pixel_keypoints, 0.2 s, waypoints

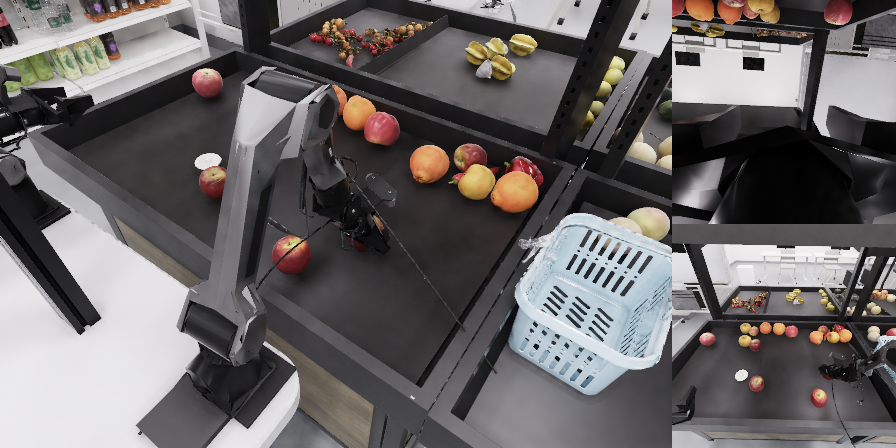R 67 18 918, 31 24 92, -66 -65 39, 70. L -530 -255 867, 51 -51 69, -86 -30 42, 86. Camera 700, 0 -71 -70

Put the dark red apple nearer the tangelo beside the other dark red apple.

R516490498545530500518492497
